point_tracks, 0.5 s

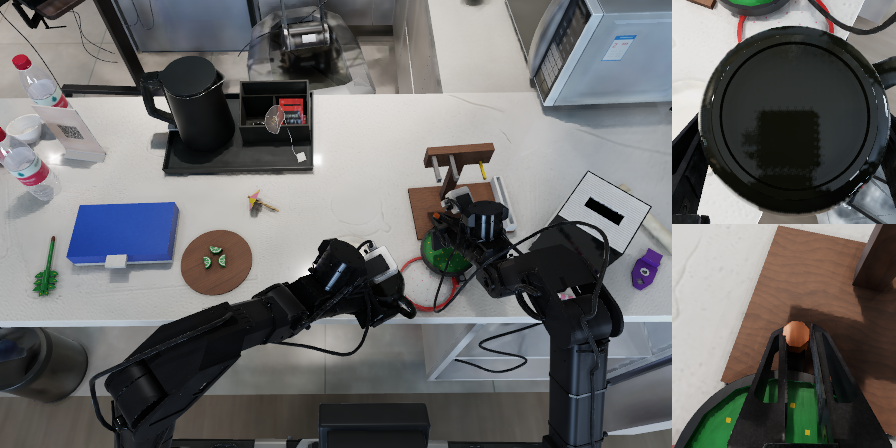R 217 -10 1010, -33 -39 86, 93 -29 22, 15. L 80 114 831, 66 0 75, 46 79 -40, 83. Camera 918, 0 -48 -88
0: (470.1, 243.2, 0.907)
1: (430.6, 221.6, 1.006)
2: (445.1, 216.8, 1.014)
10: (336.5, 296.5, 0.741)
11: (396.5, 314.4, 0.810)
12: (367.2, 264.5, 0.852)

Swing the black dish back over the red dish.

0: (482.1, 241.9, 0.901)
1: (453.3, 217.0, 1.008)
2: (468.5, 216.3, 1.011)
10: (336.5, 296.6, 0.740)
11: (390.5, 304.2, 0.818)
12: (372.8, 274.1, 0.843)
